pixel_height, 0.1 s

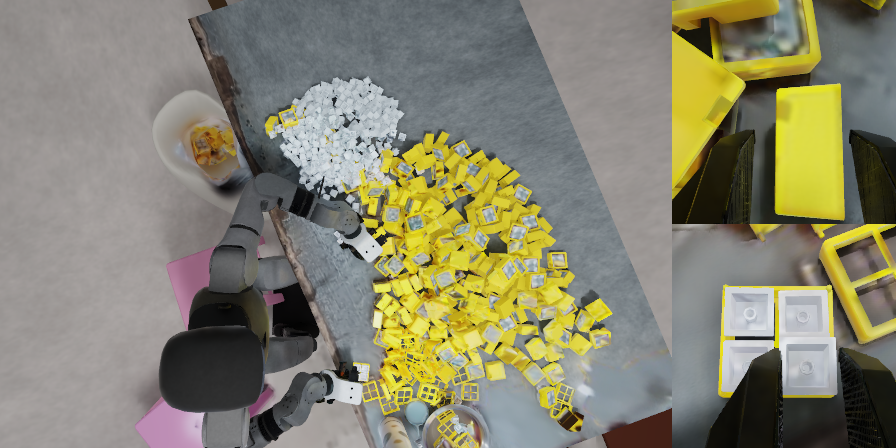R 45 1032 -303, 67 73 -9, -12 -1 -99, 17. L 81 1022 13, 40 77 -49, -76 -2 -65, 32. Camera 1062, 0 100 9, 100 0 0

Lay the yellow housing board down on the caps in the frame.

R355377028501500500495 L369255039500501500501
